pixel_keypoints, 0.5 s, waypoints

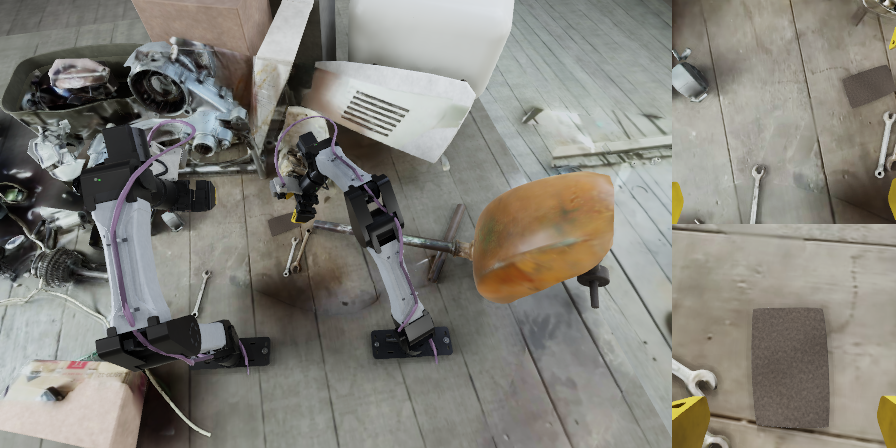R -131 -49 1008, -57 58 58, -34 -81 48, 79. L -328 -55 745, 1 1 100, 100 -4 -1, 94. Camera 932, -2 -48 -88

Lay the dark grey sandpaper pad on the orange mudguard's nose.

R470465562454518560446483554
